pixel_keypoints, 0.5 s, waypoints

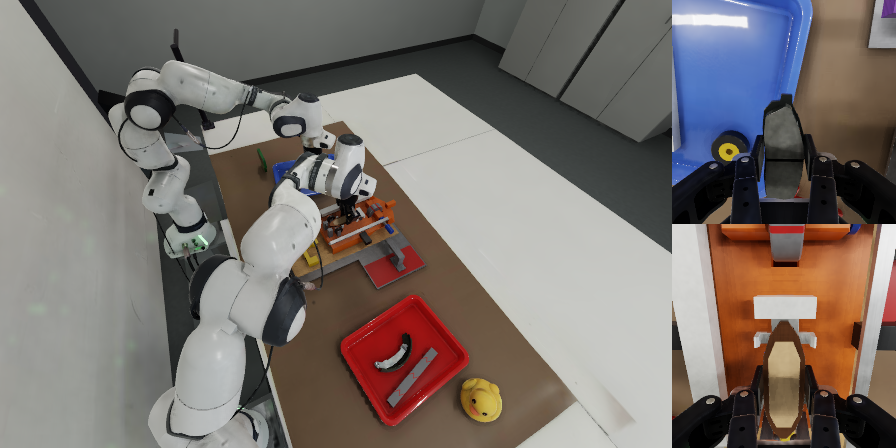R 37 -22 1017, -1 60 80, 47 71 -53, 37. L -91 -215 1187, 0 60 80, 46 71 -54, 38. Camera 951, 0 -61 -79

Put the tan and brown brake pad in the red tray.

R511448458509481453512487472 L477392497481428506478423489
